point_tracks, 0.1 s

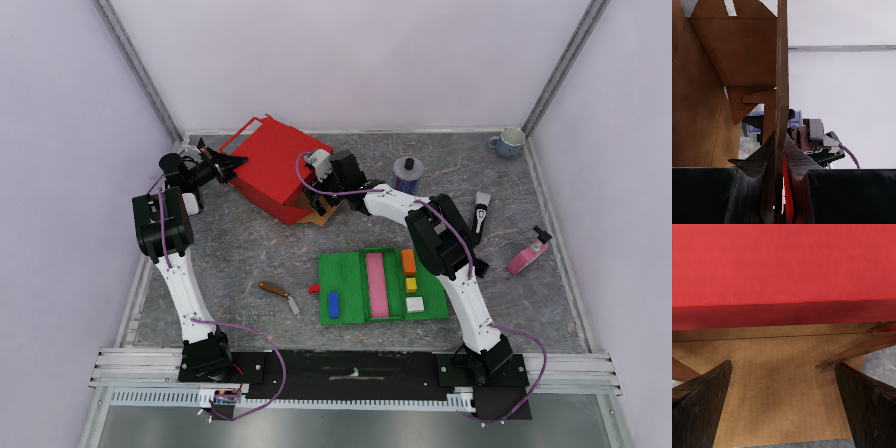R -42 -88 1121, -61 -16 78, 63 -69 35, 85. L -262 -183 1089, 75 -58 31, -2 -49 -87, 2. Camera 970, -4 -50 -87
0: (347.4, 198.3, 1.027)
1: (309.7, 206.1, 1.102)
2: (333.0, 182.2, 1.139)
10: (207.3, 182.7, 1.051)
11: (242.7, 157.1, 1.079)
12: (244.5, 162.1, 1.098)

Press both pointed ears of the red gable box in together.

0: (347.4, 200.3, 1.030)
1: (309.4, 210.4, 1.101)
2: (331.4, 185.8, 1.142)
10: (207.2, 182.9, 1.051)
11: (243.0, 158.0, 1.079)
12: (244.6, 162.4, 1.096)
